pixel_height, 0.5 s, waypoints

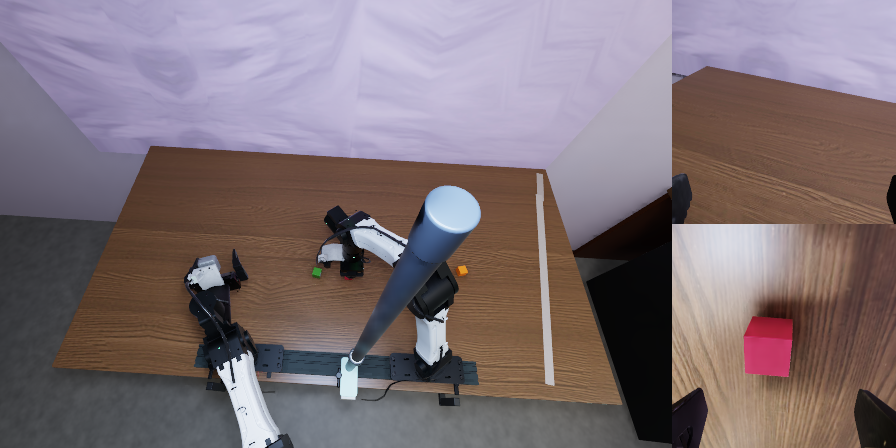R 68 945 377, 3 100 -3, 1 3 100, 68. L -300 803 340, -23 11 97, 97 -7 24, 96. Camera 1009, 2 87 49, 100 -2 0

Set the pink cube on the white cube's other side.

R349268073502501502501 L217258206500500500501
